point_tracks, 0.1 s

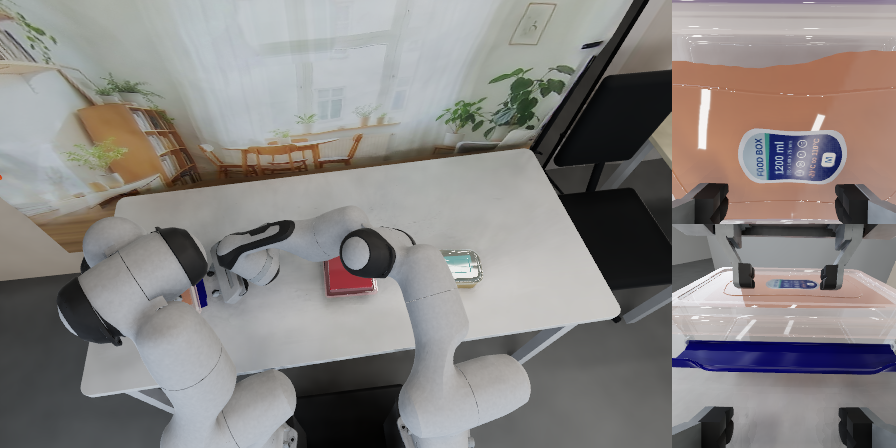R -384 184 1261, -75 58 33, -39 -78 50, 59. L -478 189 1200, 41 36 84, -38 -77 52, 60. Camera 1182, -2 -55 -83
0: (238.9, 261.6, 1.222)
1: (216.3, 293.7, 1.241)
2: (210.4, 272.1, 1.281)
10: (142.9, 277.3, 1.100)
11: (173.2, 276.3, 1.221)
12: (177.9, 299.1, 1.180)

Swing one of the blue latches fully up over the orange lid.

0: (238.9, 262.1, 1.225)
1: (216.7, 294.4, 1.244)
2: (210.9, 272.8, 1.285)
10: (145.9, 278.3, 1.110)
11: (175.7, 277.3, 1.231)
12: (180.5, 299.8, 1.190)
